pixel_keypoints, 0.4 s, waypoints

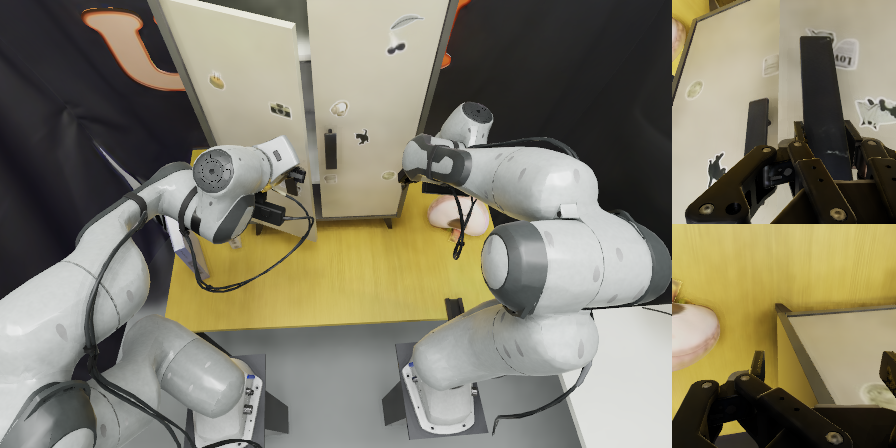R 234 -101 1126, -18 39 90, -98 -7 -17, 87. L -112 -133 944, 24 -15 96, -94 -30 18, 32. Camera 1313, -1 -49 -87

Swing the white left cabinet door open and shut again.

R616415538612446538578447526 L451397523457395518465397527
